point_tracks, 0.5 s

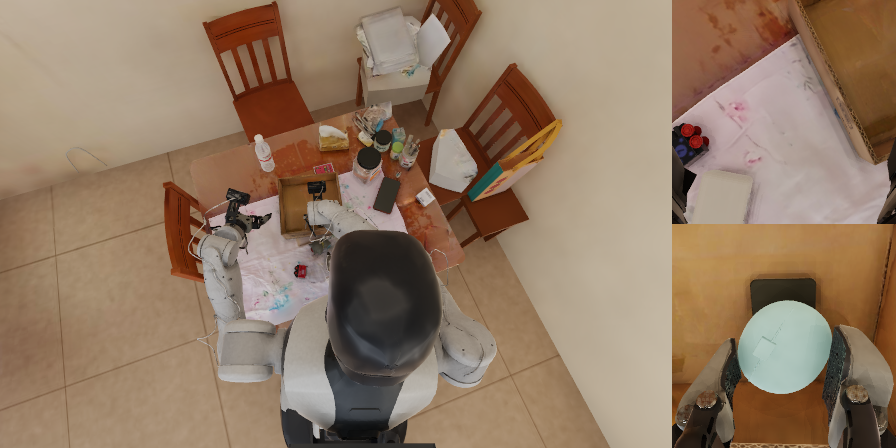R -52 -39 1268, -6 -2 100, 99 -11 5, 54. L -296 -51 1139, 21 -53 82, 96 26 -8, 120. Camera 1255, 1 -33 -94
0: (323.5, 213.9, 1.148)
1: (313.8, 215.1, 1.266)
2: (332.1, 213.2, 1.270)
10: (238.0, 227.8, 1.041)
11: (272.0, 214.8, 1.134)
12: (235.1, 204.7, 1.145)

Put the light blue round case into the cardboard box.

0: (323.6, 216.4, 1.172)
1: (319.1, 216.9, 1.291)
2: (327.2, 216.0, 1.292)
